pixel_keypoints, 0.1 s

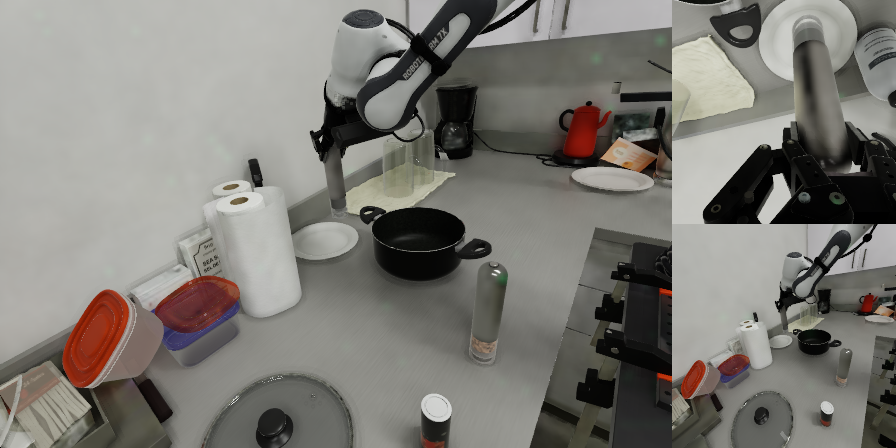R -11 -173 860, -16 52 84, -88 31 -37, 46. Camera 549, -11 -88 -46

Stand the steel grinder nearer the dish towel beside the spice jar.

R517338433512394434502398452
